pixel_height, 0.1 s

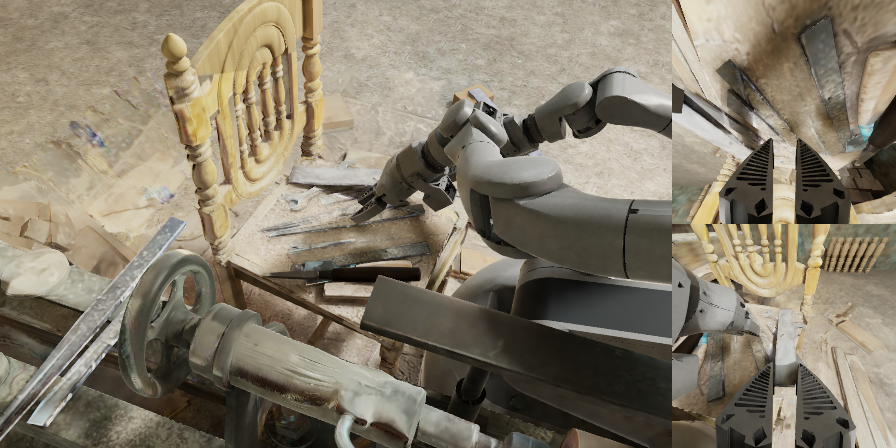R 198 905 894, -69 69 20, 28 0 96, 40. L 54 939 826, -51 83 21, -34 2 -94, 41. Camera 981, 0 77 64, 100 0 0

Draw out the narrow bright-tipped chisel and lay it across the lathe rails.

R428175076500500500460 L368213030500500499501
